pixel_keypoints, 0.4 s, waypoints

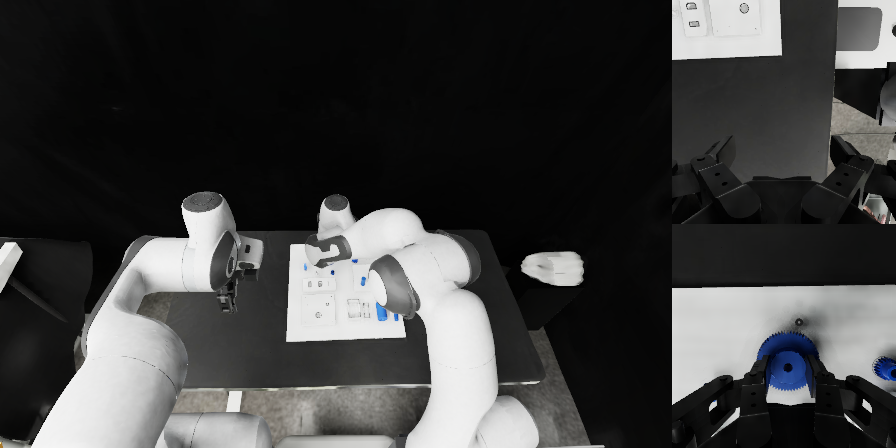R -28 111 1282, -9 53 85, 100 1 9, 31. L -251 175 878, -3 66 75, 1 75 -66, 85. Camera 1093, 2 -65 -76

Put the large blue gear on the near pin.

R493516514490546508495546505
